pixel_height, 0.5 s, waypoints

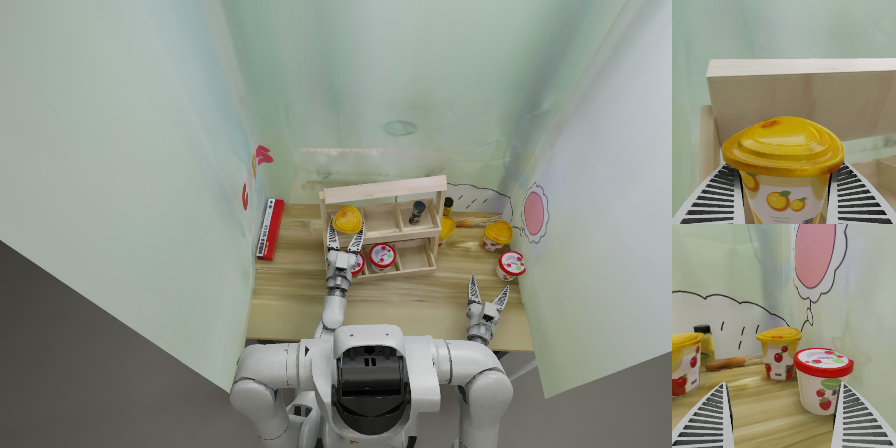R 514 1337 582, 38 16 91, 92 -1 -39, 111. L 8 1152 730, 15 -12 98, 98 10 -14, 94. Camera 1434, -2 85 53, 100 3 0

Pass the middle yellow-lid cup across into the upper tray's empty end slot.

R497284076501525500501 L346223272486495497495
